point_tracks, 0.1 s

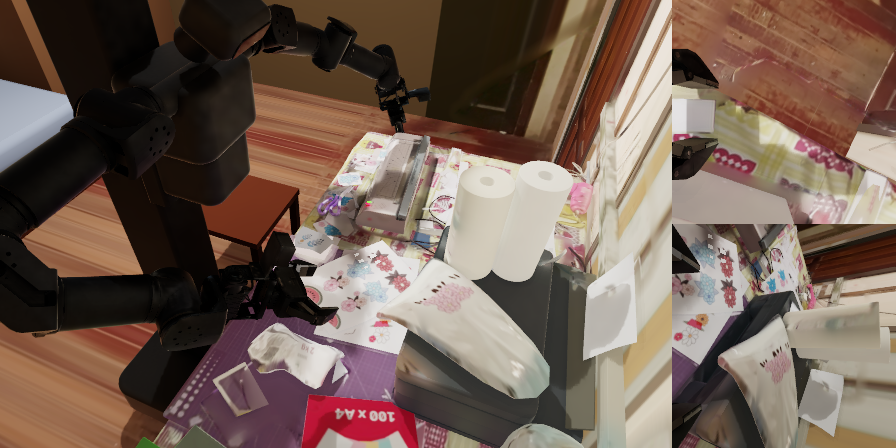R -11 132 922, 85 6 53, 38 63 -68, 107. L 240 -324 1735, 26 69 68, 8 68 -73, 48. Camera 961, 0 -73 -68
0: (275.0, 291.8, 0.858)
1: (319.3, 268.5, 0.965)
2: (343.1, 315.1, 0.879)
10: (395.1, 109.2, 1.654)
11: (402.3, 141.9, 1.710)
12: (399.1, 131.9, 1.759)

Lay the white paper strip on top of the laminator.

0: (275.0, 291.7, 0.859)
1: (319.3, 268.5, 0.965)
2: (343.1, 315.1, 0.879)
10: (394.9, 111.2, 1.658)
11: (402.1, 143.5, 1.715)
12: (399.0, 134.0, 1.762)
